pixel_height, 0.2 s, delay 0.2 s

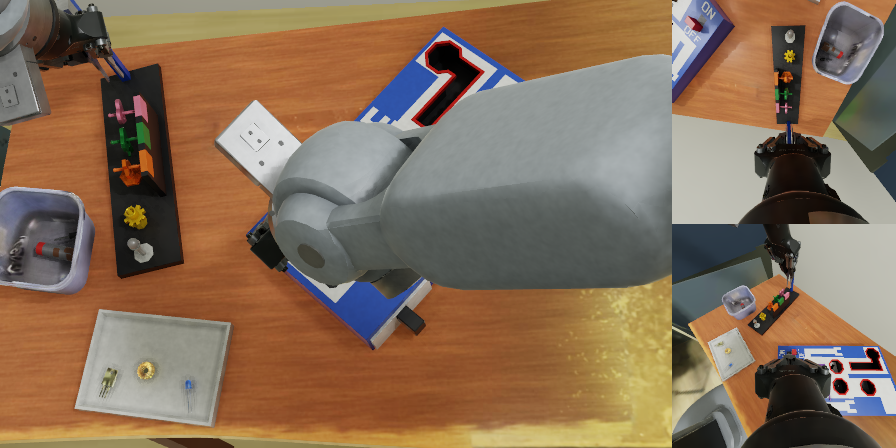R -202 770 323, -37 86 34, 69 1 73, 0. L -399 764 519, -7 92 39, -98 1 -18, 20. Camera 850, -18 91 37, 98 19 0

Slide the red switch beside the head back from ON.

R283222082500500500500 L098055087500500500498
